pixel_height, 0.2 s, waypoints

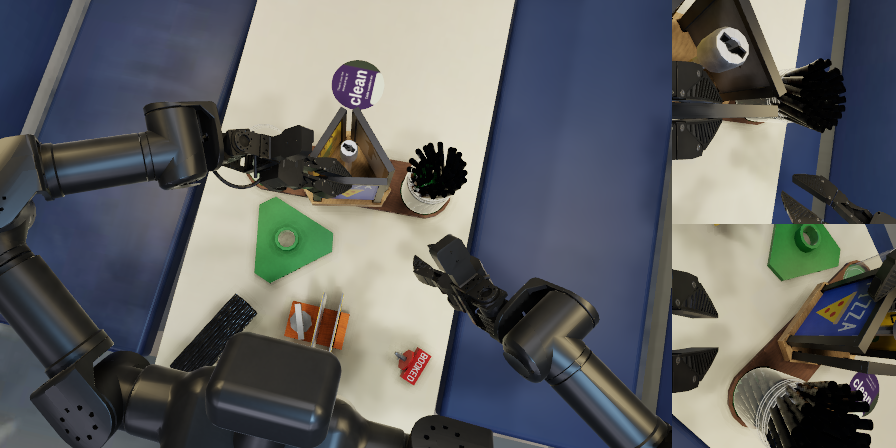R 171 1113 130, -32 85 42, 80 0 61, 29. L 6 1066 269, 72 69 -2, -3 0 -100, 14. Camera 1259, -1 98 17, 100 1 0

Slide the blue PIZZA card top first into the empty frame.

R427257146501500501501 L340181192500509500494
